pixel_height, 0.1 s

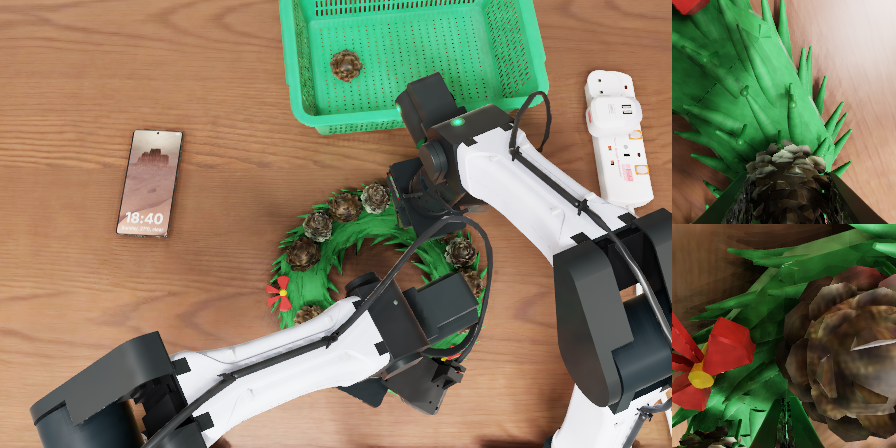R 103 856 290, -21 98 -3, 33 4 -94, 0. L 47 834 102, -1 100 -1, -44 -1 -90, 31. Camera 899, 1 95 32, 100 -1 0

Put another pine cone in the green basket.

R414238021495499494500 L370358082502500497469
